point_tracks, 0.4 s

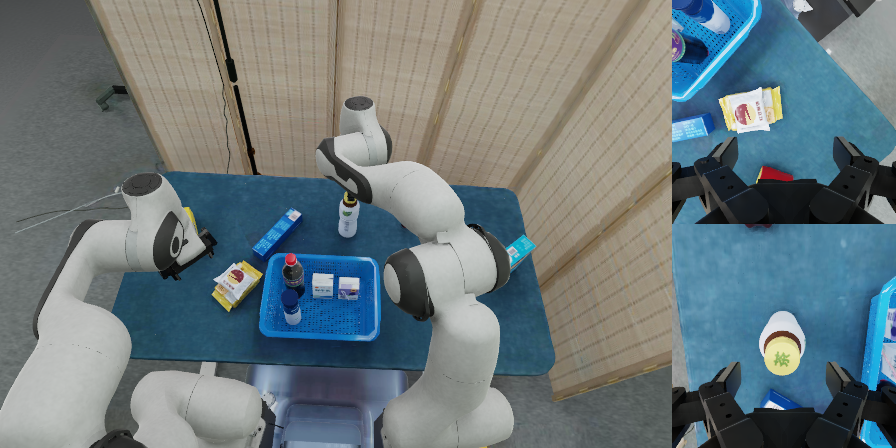R 47 -112 1207, -2 54 84, -4 84 -54, 75. L -357 105 985, -2 54 84, -74 56 -38, 85. Camera 1206, 2 -54 -84
0: (353.7, 161.6, 1.106)
1: (351.7, 175.8, 1.233)
2: (351.1, 200.2, 1.181)
10: (178.8, 241.4, 0.884)
11: (175.4, 278.4, 0.965)
12: (211.9, 253.3, 1.005)

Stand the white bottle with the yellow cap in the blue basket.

0: (353.6, 162.2, 1.108)
1: (351.6, 176.6, 1.235)
2: (351.1, 200.8, 1.183)
